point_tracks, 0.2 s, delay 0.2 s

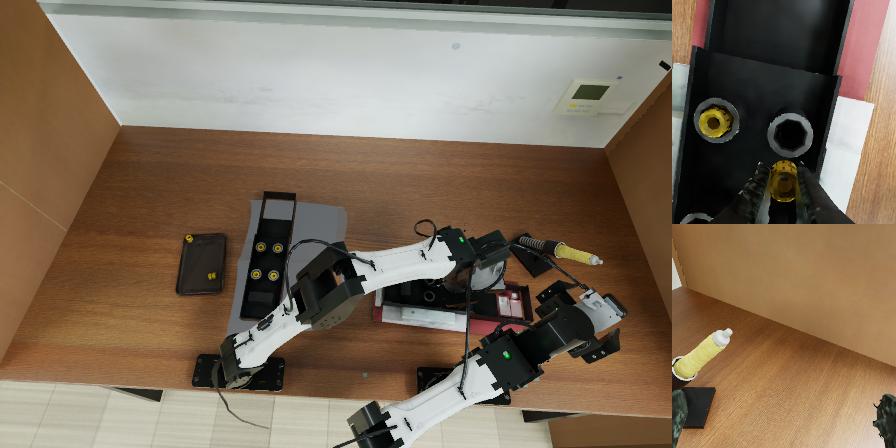R 484 161 706, 87 -26 42, 46 76 -47, 93. L 283 162 874, 29 48 83, 6 85 -52, 14. Camera 925, 2 -52 -85
0: (553.4, 334.0, 0.656)
1: (570.6, 284.5, 0.733)
2: (617.2, 336.5, 0.680)
10: (456.0, 274.8, 0.775)
11: (459.1, 300.9, 0.865)
12: (455.7, 286.8, 0.883)

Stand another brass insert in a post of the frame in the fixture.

0: (553.4, 334.1, 0.656)
1: (570.4, 284.3, 0.733)
2: (617.4, 336.7, 0.680)
10: (457.2, 274.4, 0.772)
11: (459.9, 297.3, 0.866)
12: (458.0, 289.1, 0.877)
